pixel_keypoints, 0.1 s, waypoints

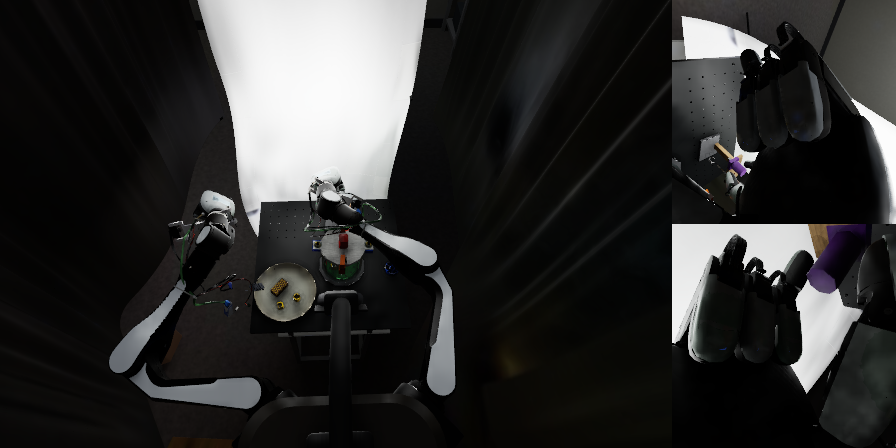R -24 -70 1248, -28 48 83, 0 87 -50, 39, tips 39 103 69, 43 42 78, 23 76 1, 39 72 -12, 53 71 -25. L -362 20 1103, -1 54 84, -5 -84 54, 94, tips 28 -133 77, 31 -13 89, 15 -76 10, 31 -76 -4, 44 -76 -15. Camera 1157, 1 -54 -84

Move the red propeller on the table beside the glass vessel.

R502428477492447481492473477t500500500i500500500 L365475500379486500375536500
